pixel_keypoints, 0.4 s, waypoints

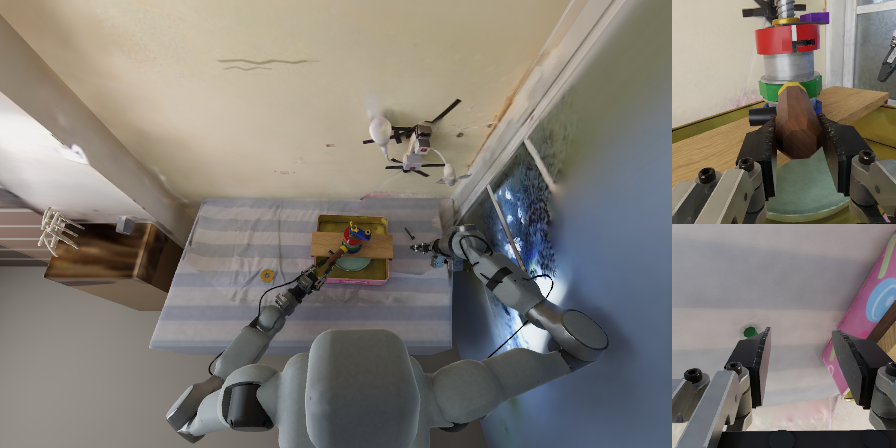R 317 90 1285, -34 7 94, -93 10 -34, 43. L -20 142 1227, 71 -65 29, 71 64 -30, 26. Camera 1293, -1 -43 -90

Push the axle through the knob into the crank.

R599522535591515533576528538 L472589500498560502491552498
